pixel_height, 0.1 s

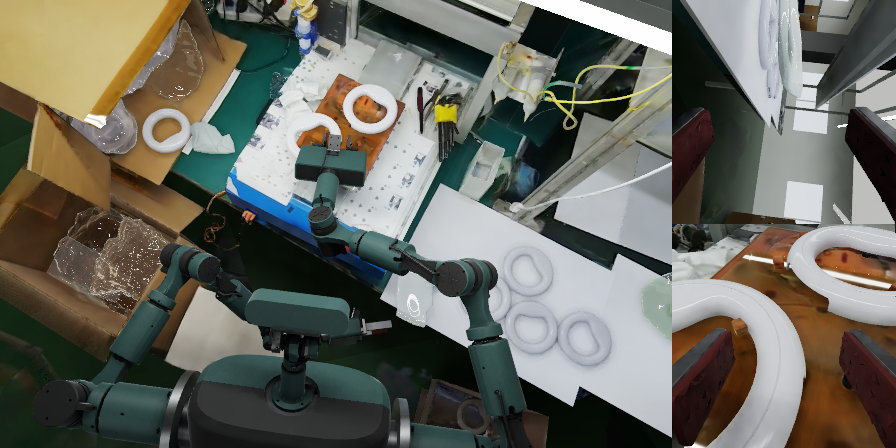R 3 1032 511, 12 51 85, 99 0 -13, 48. L 121 1216 84, 99 7 14, 6 -99 11, 60. Camera 1275, 0 96 28, 100 0 0

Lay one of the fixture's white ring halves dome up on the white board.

R337140240500500500460 L372329070500501500499
